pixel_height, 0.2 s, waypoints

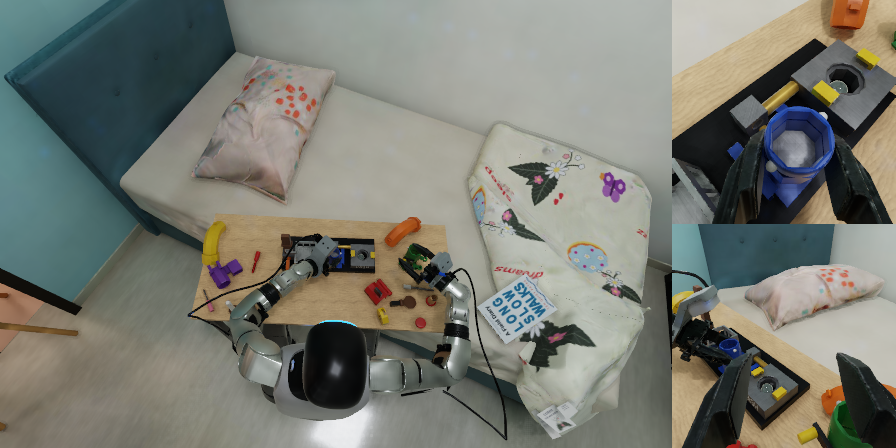R 226 937 425, -70 0 71, 71 0 70, 60. L 18 1074 480, 63 50 60, 69 0 -73, 38. Camera 1226, 2 87 48, 100 -2 0

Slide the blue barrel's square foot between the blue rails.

R409254289500500500500 L335251154501499500462
